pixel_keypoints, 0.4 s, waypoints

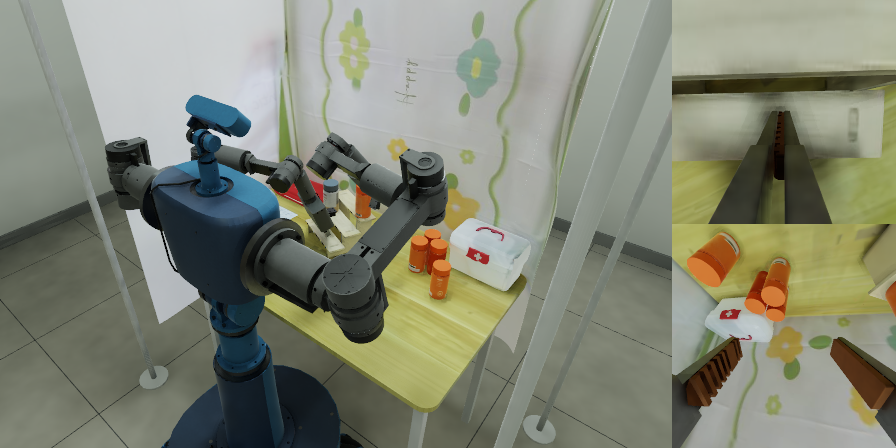R 166 -58 1309, 55 47 69, -62 -33 72, 68. L -30 28 1527, 32 69 65, 41 52 -75, 0. Camera 940, 0 -83 -56

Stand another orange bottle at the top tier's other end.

R551485517587532476580506493 L478474500492515500490510500
